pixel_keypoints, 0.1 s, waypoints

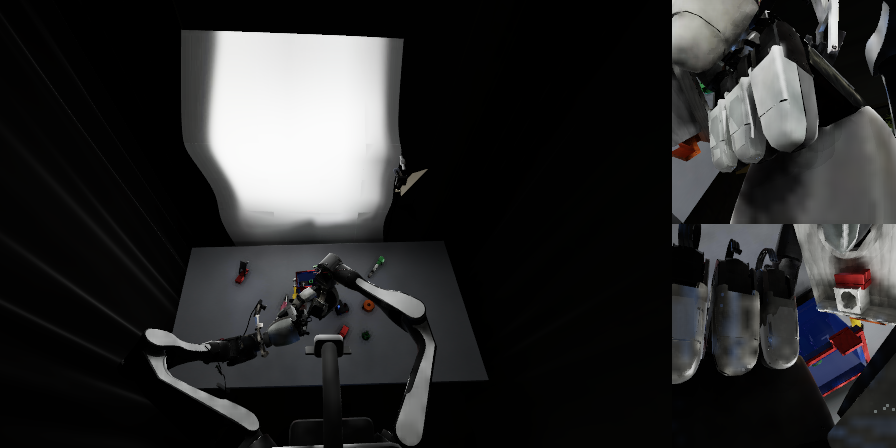R -121 316 1069, -87 48 13, -39 -50 -78, 73, tips 27 125 76, 31 26 84, 25 75 10, 40 75 -2, 55 74 -17. L -140 312 1055, 36 18 92, 92 -21 -32, 46, tips 33 -110 72, 34 -38 74, 16 -73 11, 30 -72 -4, 44 -72 -18. Camera 1192, 3 -62 -79

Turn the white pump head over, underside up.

R495611500469636485463631516t500500500i500500500 L437641466465634468446637472t500501500i500500500r500500500
